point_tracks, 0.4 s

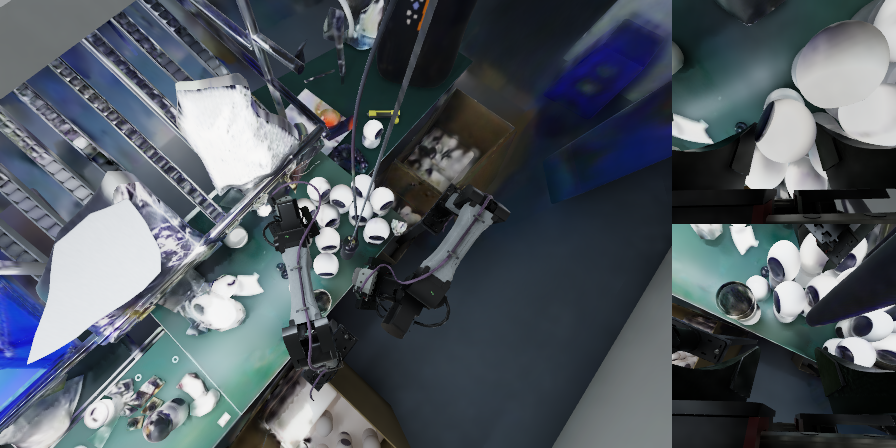R 78 165 796, -74 -15 65, 29 -95 12, 87. L -131 38 917, -18 -14 97, 90 -43 10, 85. Camera 1114, 0 -23 -97
0: (398.2, 291.7, 0.718)
1: (357.2, 296.8, 0.790)
2: (367.1, 261.9, 0.803)
10: (299.7, 242.4, 0.801)
11: (311.7, 228.5, 0.923)
12: (284.0, 241.7, 0.912)

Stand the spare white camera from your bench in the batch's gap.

0: (398.3, 291.7, 0.718)
1: (357.2, 296.8, 0.790)
2: (367.1, 261.8, 0.802)
10: (299.9, 243.1, 0.811)
11: (308.1, 231.0, 0.932)
12: (288.1, 240.5, 0.924)
